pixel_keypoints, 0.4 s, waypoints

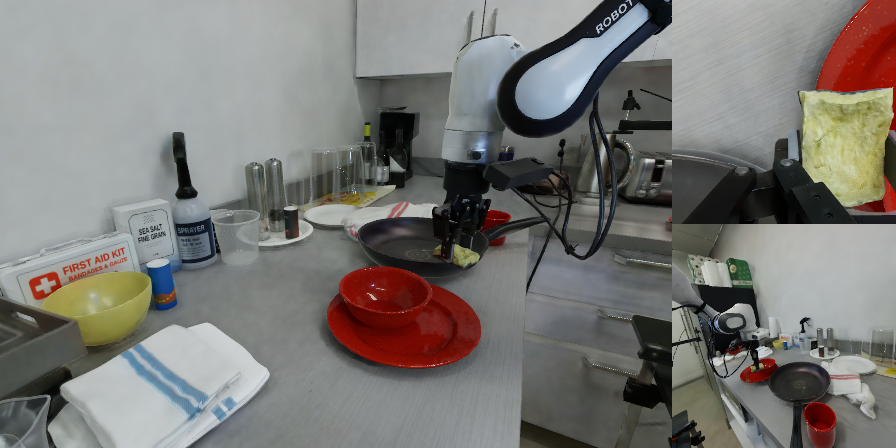R 218 51 616, -1 94 33, -81 19 -55, 46. Camera 363, -1 -95 -32

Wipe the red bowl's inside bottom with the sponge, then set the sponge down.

R590452486589547472582553501
